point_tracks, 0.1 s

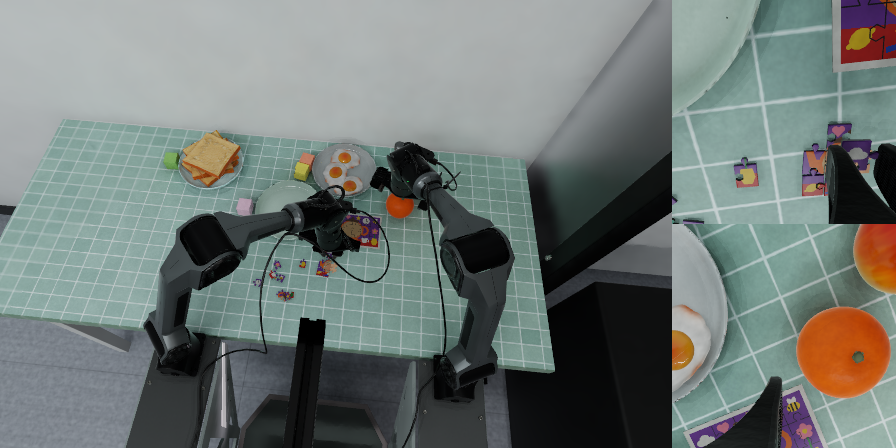R 165 -72 1032, 10 26 96, 88 43 -21, 99. L -15 70 1021, 0 45 89, 98 20 -10, 20. Camera 979, 2 -46 -89
0: (404.2, 178.1, 0.917)
1: (380.2, 185.8, 1.044)
2: (423.4, 205.4, 1.019)
10: (329.3, 231.0, 0.914)
11: (337.7, 253.8, 1.019)
12: (322.1, 250.6, 1.023)

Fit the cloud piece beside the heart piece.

0: (404.2, 178.1, 0.917)
1: (380.0, 185.7, 1.045)
2: (423.6, 205.4, 1.020)
10: (327.5, 233.4, 0.925)
11: (334.9, 256.1, 1.030)
12: (320.3, 253.2, 1.033)
